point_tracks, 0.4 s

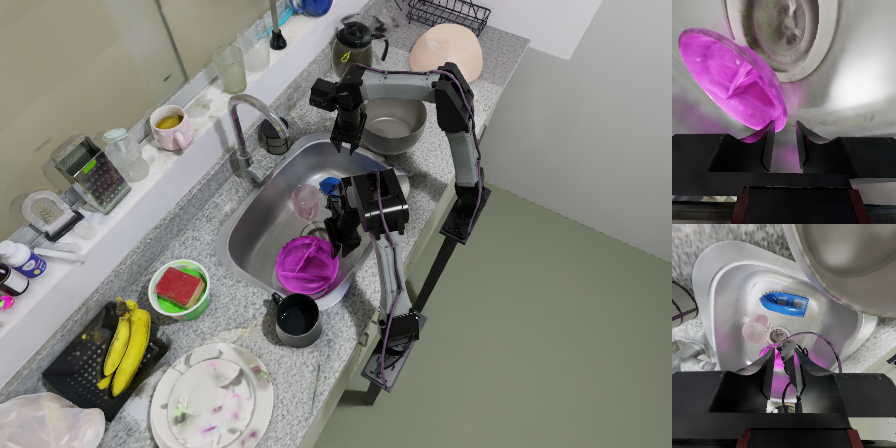R 28 -219 1247, 3 28 96, 97 24 -10, 30. L 6 90 1314, -35 54 76, 88 -8 46, 32. Camera 1223, 0 -51 -86
0: (345.5, 128.3, 1.132)
1: (337.4, 146.6, 1.250)
2: (354.0, 150.5, 1.245)
10: (353.0, 232.7, 1.223)
11: (345.5, 252.4, 1.326)
12: (330.4, 254.3, 1.302)

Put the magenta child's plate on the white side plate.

0: (345.5, 128.3, 1.132)
1: (337.3, 146.5, 1.249)
2: (354.0, 150.5, 1.245)
10: (349.9, 235.6, 1.233)
11: (343.0, 254.6, 1.337)
12: (327.9, 256.7, 1.313)
